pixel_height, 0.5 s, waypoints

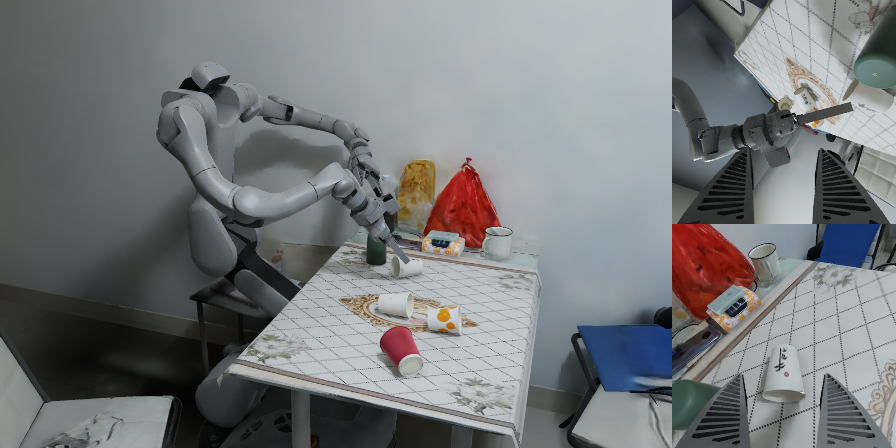R 204 777 1878, 54 76 35, 30 21 -93, 101. L 115 612 1994, 12 29 -95, 75 60 28, 84. Camera 878, 0 34 94, 100 0 0

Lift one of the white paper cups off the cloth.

R403267036500501500501 L371191266500500500501
